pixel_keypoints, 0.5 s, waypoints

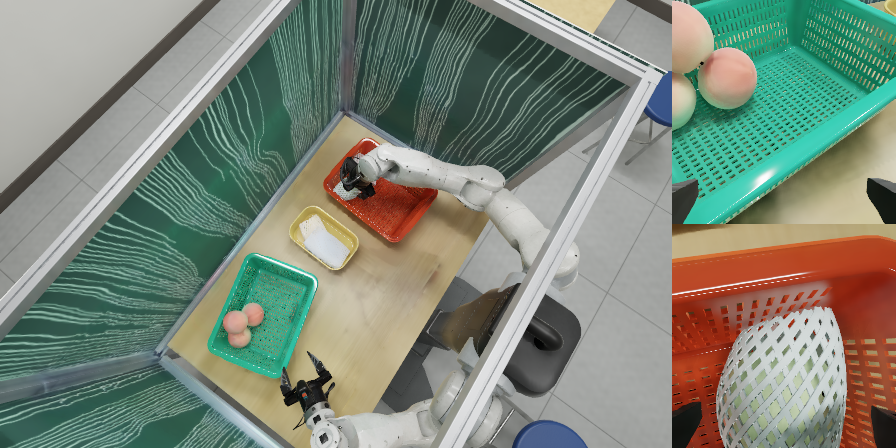R 61 -141 1266, -27 18 94, -60 -80 -2, 80. L -116 425 1077, -40 -53 74, 86 -50 11, 80. Camera 1296, 1 -25 -97

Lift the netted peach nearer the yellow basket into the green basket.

R525430545523462540508429541
